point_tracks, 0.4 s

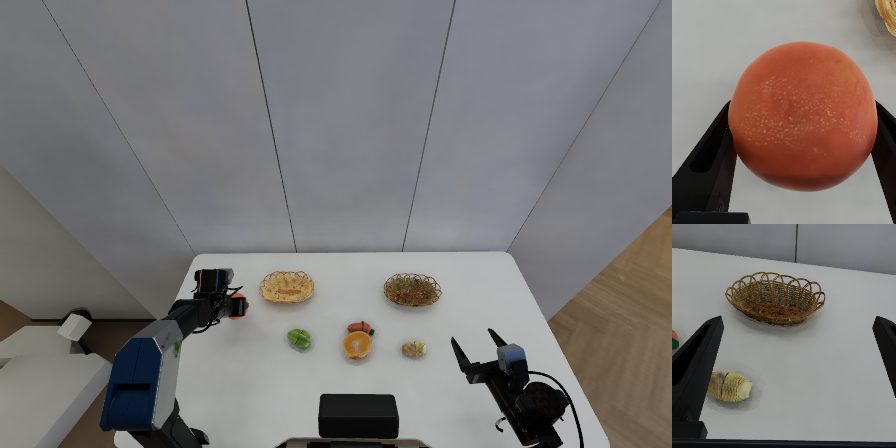R 316 262 662, -19 -60 78, 98 -16 12, 90. L -300 242 858, 3 21 98, 100 -2 -2, 67. Camera 863, -3 -70 -71
0: (508.7, 393.9, 0.568)
1: (451.6, 343.8, 0.655)
2: (496.2, 333.6, 0.668)
10: (217.7, 308.6, 0.741)
11: (249.6, 305.5, 0.857)
12: (220.4, 305.8, 0.859)

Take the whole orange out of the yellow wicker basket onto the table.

0: (483.7, 361.0, 0.627)
1: (430.6, 324.5, 0.713)
2: (469.0, 311.7, 0.734)
10: (218.4, 319.9, 0.767)
11: (247.9, 315.6, 0.883)
12: (221.9, 316.1, 0.885)
